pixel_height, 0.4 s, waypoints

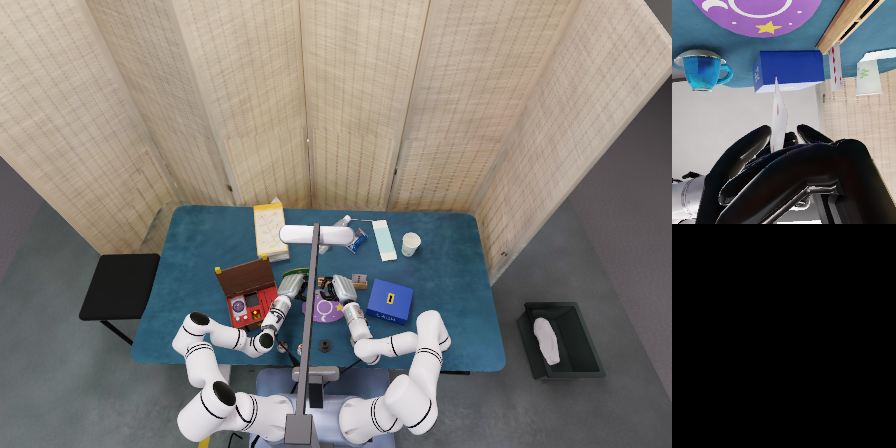R -34 1239 548, -95 31 8, 4 -11 99, 1, tips -18 106 102, -40 111 133, -43 79 93, -54 79 74, -68 84 61. L -63 1272 560, 91 40 2, 2 -10 99, 20, tips 29 97 115, 53 116 134, 49 78 87, 63 78 74, 72 83 55. Camera 1402, 2 83 56, 100 -2 0

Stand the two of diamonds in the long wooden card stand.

R321289158498497496499i500500500m500500500r500500500 L304290143508513514498t500501499i500500500
